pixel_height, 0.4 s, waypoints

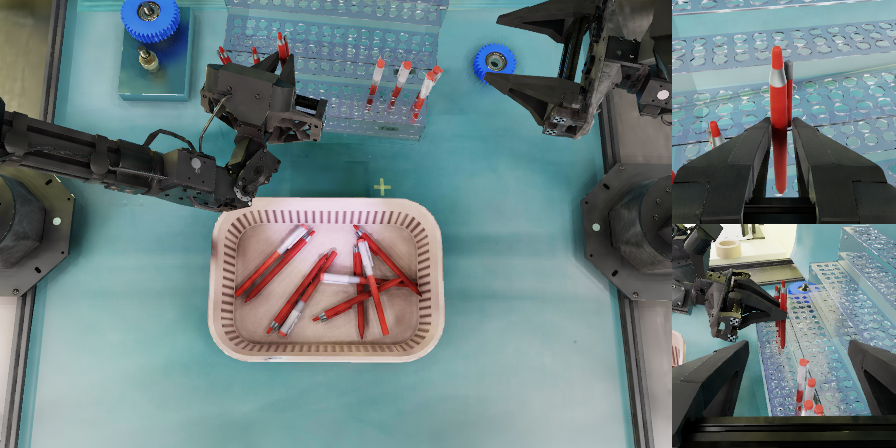R 189 524 306, -96 12 27, 27 -1 96, 63. L -55 649 360, 26 24 94, 96 1 -26, 11. Camera 793, 2 98 21, 100 -2 0

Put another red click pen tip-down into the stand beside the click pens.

R502050269500500500501 L283065131501500499489
